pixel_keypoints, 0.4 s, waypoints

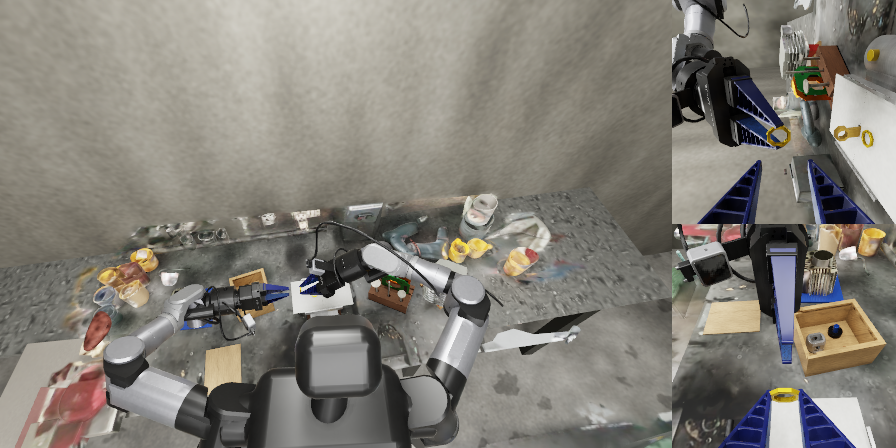R -110 212 1032, -86 42 30, -17 -77 61, 22. L -162 223 1032, 98 -6 18, -10 65 76, 38. Camera 1155, -1 -62 -78

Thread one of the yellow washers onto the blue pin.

R498576500467604504466590498 L418610512456606498454596504
